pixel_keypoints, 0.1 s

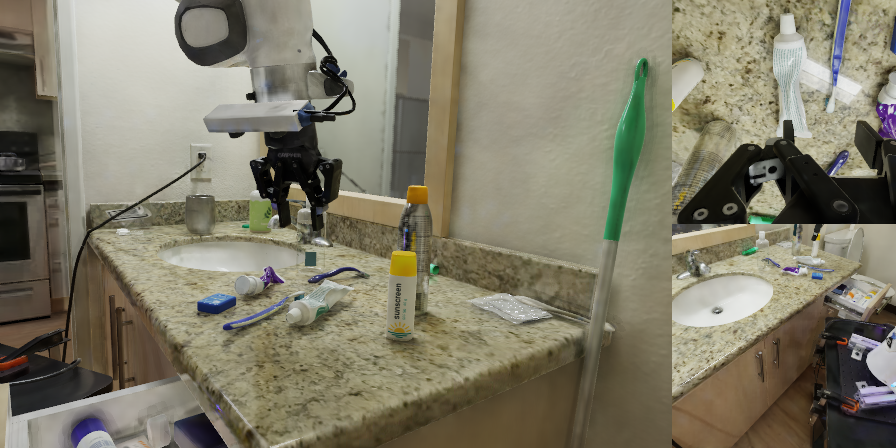R -51 -2 649, 8 94 34, -87 -9 48, 54. Camera 235, 3 -99 -15

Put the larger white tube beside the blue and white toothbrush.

R458341588476462554439458549
